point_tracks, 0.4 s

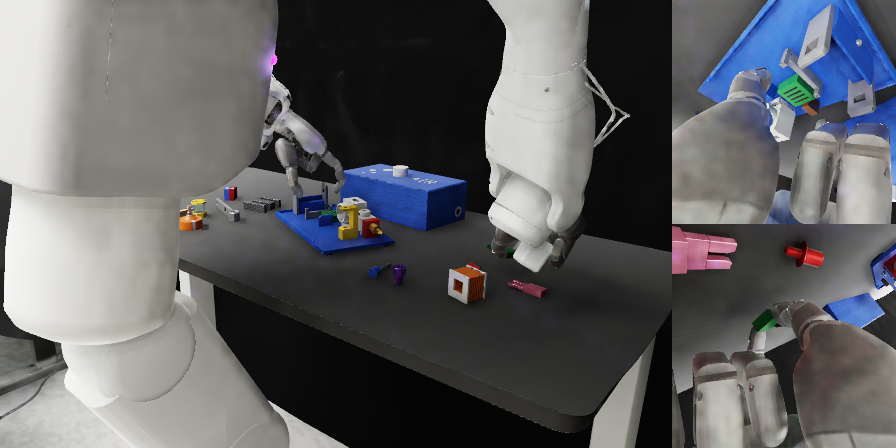R 278 45 903, -25 64 72, -90 12 -41, 18, tips -39 -86 193, -37 -111 193, -19 -80 97, 0 -82 92, 20 -87 81. L -43 -71 1161, 8 99 14, 91 -13 40, 69, tips -52 62 200, -51 142 200, -17 78 100, 1 80 93, 21 82 84. Camera 347, 0 -95 -30
0: (547.9, 201.6, 0.816)
1: (518.2, 250.4, 0.911)
2: (500.0, 253.7, 0.895)
3: (-0.039, -0.086, 0.193)
4: (-0.037, -0.111, 0.193)
5: (-0.019, -0.080, 0.097)
6: (0.000, -0.082, 0.092)
7: (0.020, -0.087, 0.081)
10: (310.3, 131.0, 1.144)
11: (334.6, 187.6, 1.179)
12: (294.9, 192.0, 1.143)
13: (-0.052, 0.062, 0.200)
14: (-0.051, 0.142, 0.200)
15: (-0.017, 0.078, 0.100)
16: (0.001, 0.080, 0.093)
17: (0.021, 0.082, 0.084)

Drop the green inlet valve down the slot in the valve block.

0: (549.6, 191.1, 0.811)
1: (515.5, 242.0, 0.902)
2: (505.8, 243.7, 0.893)
5: (-0.019, -0.080, 0.096)
10: (310.4, 131.1, 1.144)
11: (335.1, 187.6, 1.180)
12: (294.4, 192.1, 1.143)
